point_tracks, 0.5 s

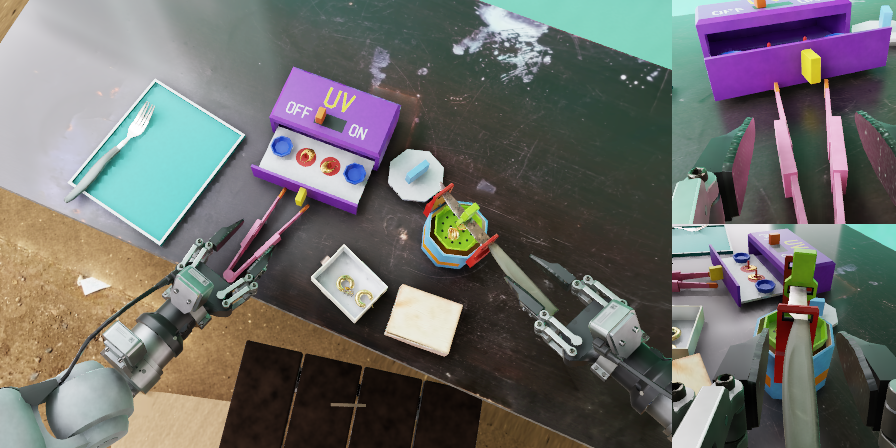R 223 57 743, -60 -60 53, 75 -64 13, 39. L -111 18 868, 60 -66 45, 79 59 -18, 53. Camera 863, 0 -29 -96
0: (608.6, 343.5, 0.680)
1: (506.3, 288.9, 0.739)
2: (542.2, 256.1, 0.747)
10: (194.9, 299.1, 0.813)
11: (276.1, 252.9, 0.861)
12: (235.6, 221.4, 0.874)

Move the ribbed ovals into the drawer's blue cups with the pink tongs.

0: (608.6, 343.5, 0.680)
1: (506.1, 289.1, 0.739)
2: (542.2, 256.0, 0.747)
10: (198.2, 301.6, 0.827)
11: (278.5, 256.6, 0.875)
12: (238.1, 224.8, 0.888)
